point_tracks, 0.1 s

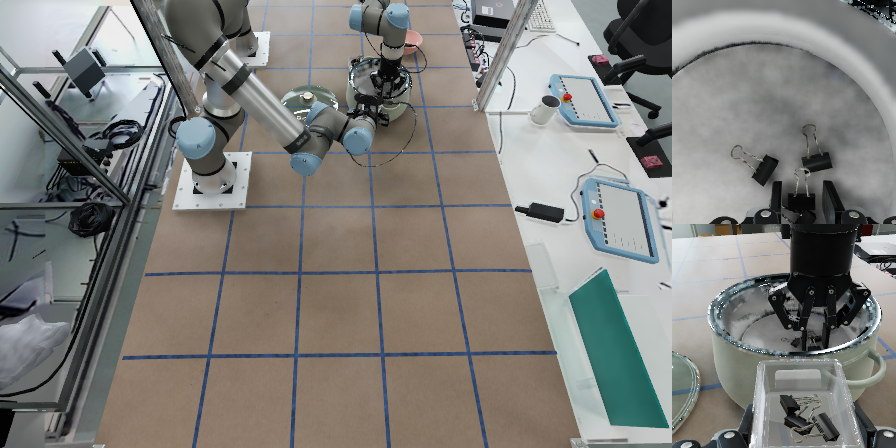R 121 -392 1205, 20 -54 82, 98 19 -11, 64. L 196 -511 1357, 0 48 88, 99 12 -7, 31. Camera 1015, 0 -48 -88
0: (366.3, 121.7, 1.106)
1: (358.9, 109.7, 1.209)
2: (382.7, 113.4, 1.200)
10: (389.8, 67.2, 1.252)
11: (392.3, 94.6, 1.356)
12: (379.2, 93.4, 1.359)

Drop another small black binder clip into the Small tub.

0: (366.4, 121.6, 1.106)
1: (364.6, 110.5, 1.207)
2: (377.1, 112.5, 1.202)
10: (389.5, 68.0, 1.255)
11: (388.0, 95.0, 1.360)
12: (382.9, 94.5, 1.361)
